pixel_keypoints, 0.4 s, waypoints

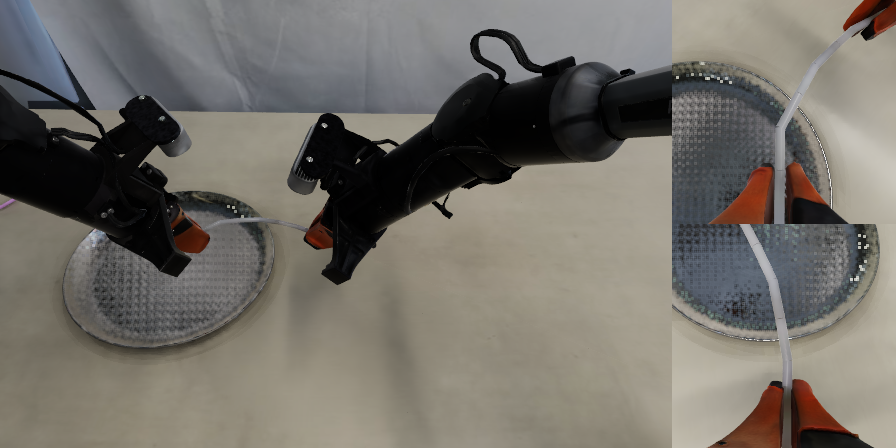R -21 12 504, -60 38 70, 27 -74 62, 4. L -149 12 477, 44 35 83, 63 54 -56, 4. Camera 470, 1 -71 -71

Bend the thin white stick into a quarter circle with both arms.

R551416529485527513484507507 L268415530358537499356517499
